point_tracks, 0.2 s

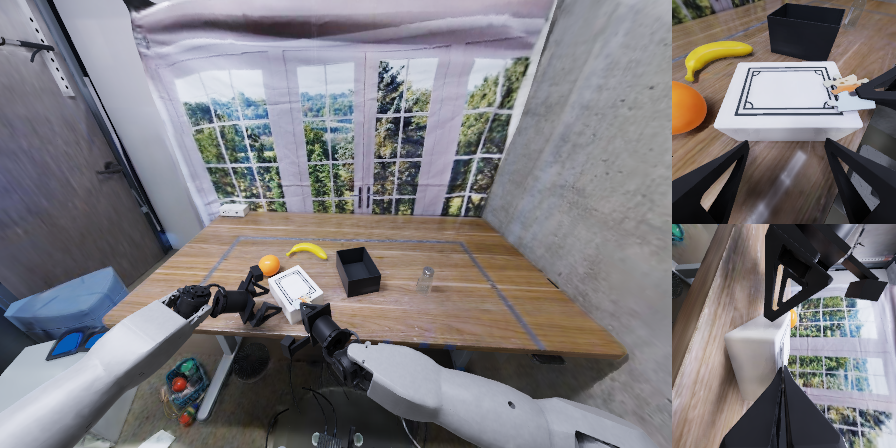R -90 231 604, -60 -26 75, -9 -92 -39, 2. L -196 232 648, 66 23 71, 60 40 -69, 89. Base. Camera 574, 0 -86 -51
0: (328.6, 333.3, 0.514)
1: (304.6, 308.8, 0.608)
2: (303.5, 302.9, 0.600)
10: (231.4, 301.6, 0.563)
11: (279.1, 312.8, 0.610)
12: (264.8, 289.5, 0.686)
base: (0.000, 0.000, 0.000)

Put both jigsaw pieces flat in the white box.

0: (328.5, 330.4, 0.507)
1: (304.2, 306.0, 0.602)
2: (303.2, 300.5, 0.594)
10: (231.4, 301.6, 0.563)
11: (279.0, 312.8, 0.610)
12: (264.8, 289.5, 0.686)
